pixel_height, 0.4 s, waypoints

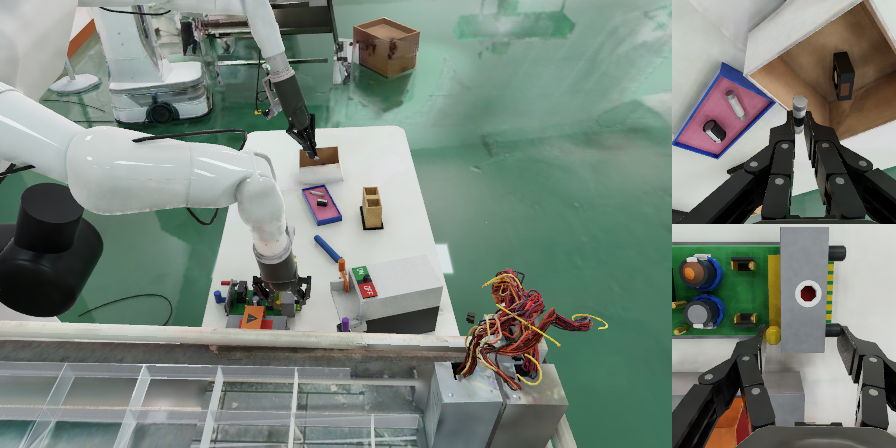R -114 838 725, 4 97 26, 100 -3 -3, 54. L -77 778 1255, 31 93 -18, 55 -2 83, 8. Camera 876, -1 64 77, 100 1 0

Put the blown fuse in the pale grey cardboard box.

R288305037500500500488 L315159064500499500492
